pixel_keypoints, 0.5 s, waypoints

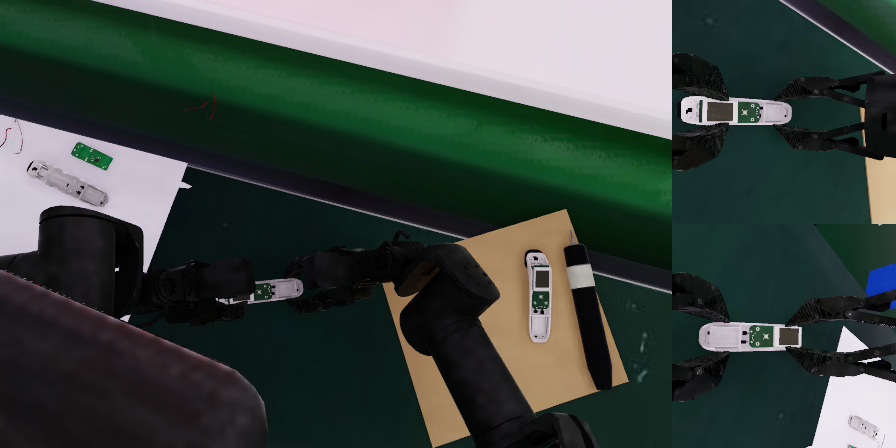R -79 111 924, -70 23 67, -14 -97 19, 34. L -159 116 886, 35 12 93, 16 97 -19, 26. Camera 945, 0 -19 -98

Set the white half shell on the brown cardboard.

R503578500456604504454587496 L364603511407612512405594506
